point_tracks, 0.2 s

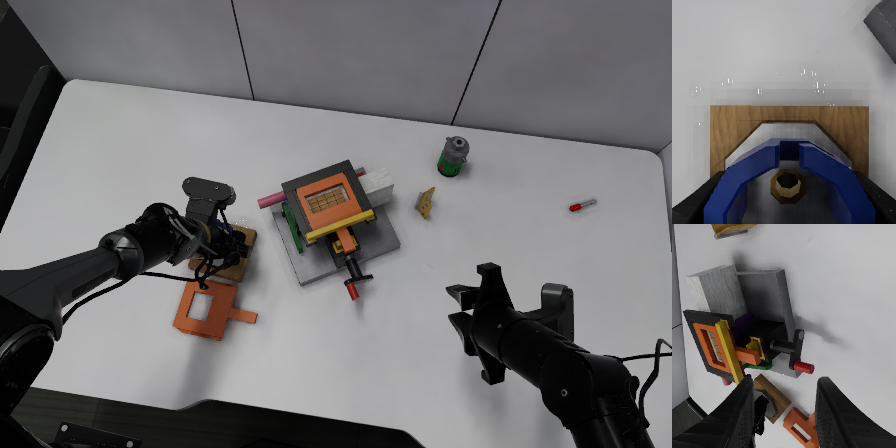R 160 104 665, -31 -19 93, 11 97 24, 31. L -200 33 879, 7 9 99, 97 23 -9, 62. Camera 870, 0 -38 -92
0: (519.0, 341.5, 0.553)
1: (458.7, 285.4, 0.659)
2: (460.6, 322.1, 0.671)
10: (195.0, 238.5, 0.760)
11: (241.9, 248.7, 0.875)
12: (196.7, 237.5, 0.883)

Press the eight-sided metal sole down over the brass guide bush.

0: (519.1, 341.5, 0.553)
1: (458.7, 285.4, 0.659)
2: (460.6, 322.1, 0.671)
10: (190.9, 228.3, 0.765)
11: (227.0, 237.5, 0.882)
12: (205.0, 231.4, 0.886)
